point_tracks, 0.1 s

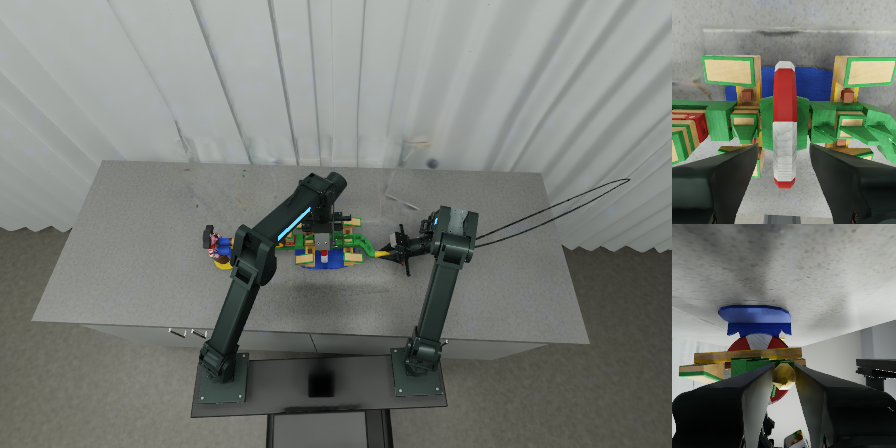R 150 99 1131, -90 23 37, 3 89 -46, 18. L -41 21 1081, 1 47 88, 100 -3 1, 47. Camera 1137, -1 -46 -89
0: (417.8, 246.9, 1.086)
1: (381.2, 248.9, 1.139)
2: (382.2, 259.6, 1.122)
10: (321.4, 211.6, 0.975)
11: (333.6, 230.4, 1.081)
12: (312.5, 231.0, 1.081)

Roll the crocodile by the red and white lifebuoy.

0: (417.8, 246.9, 1.086)
1: (381.4, 251.1, 1.136)
2: (382.0, 257.3, 1.126)
10: (321.2, 212.0, 0.977)
11: (333.6, 230.5, 1.083)
12: (312.5, 231.1, 1.083)
